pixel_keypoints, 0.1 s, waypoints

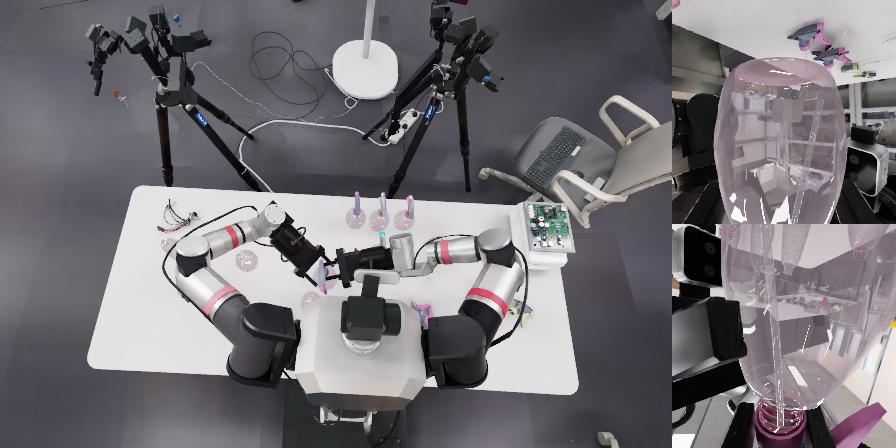R -35 146 1064, -97 21 10, 20 97 -15, 29. L -43 157 1121, 69 69 21, 65 -72 24, 69. Camera 1386, 0 -32 -95

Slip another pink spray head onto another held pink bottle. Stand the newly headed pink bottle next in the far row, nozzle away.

R527551520489565505491574508 L460536499492565496481581504
